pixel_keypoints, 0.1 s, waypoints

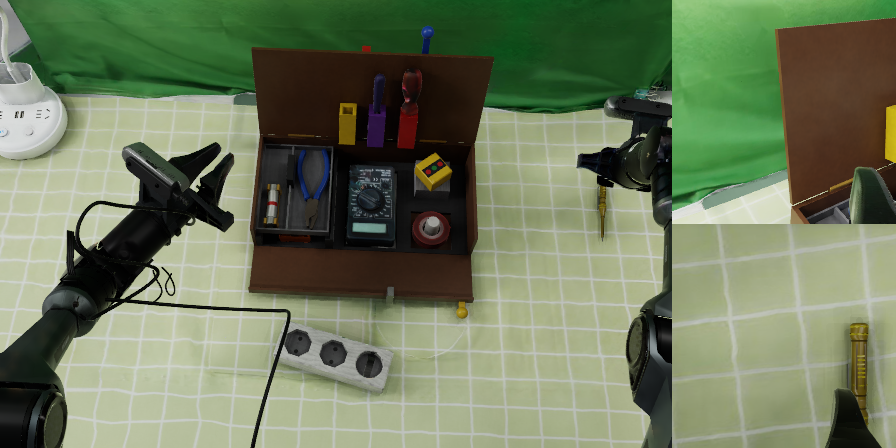R 414 -74 1079, 5 6 100, 99 14 -6, 28. L -150 -86 946, 58 -67 47, 81 53 -24, 23. Camera 1027, 0 -42 -91

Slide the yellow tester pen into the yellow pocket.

R808410504761422504797430503 L322493500399415499372388501
